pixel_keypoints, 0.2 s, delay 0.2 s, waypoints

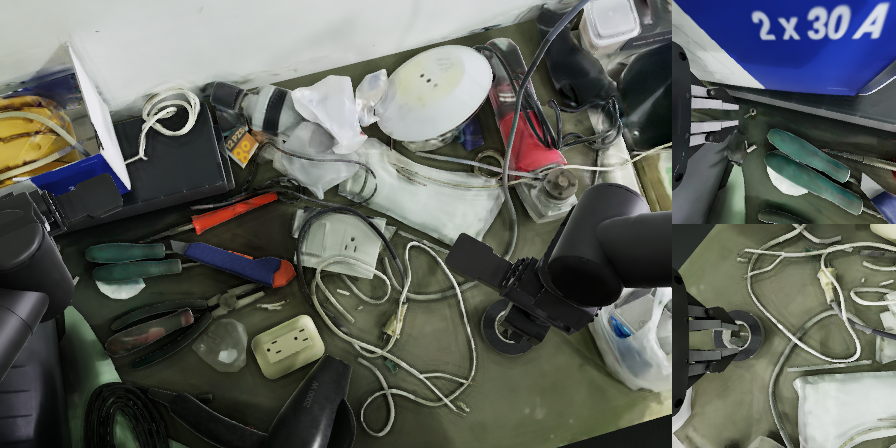R 250 131 1152, 0 27 96, 51 -83 23, 25. L -418 39 1177, -19 21 96, 46 88 -10, 15. Camera 1199, 0 -26 -96

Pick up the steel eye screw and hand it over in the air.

R700619500672664500689619500 L193512509209553507201524507
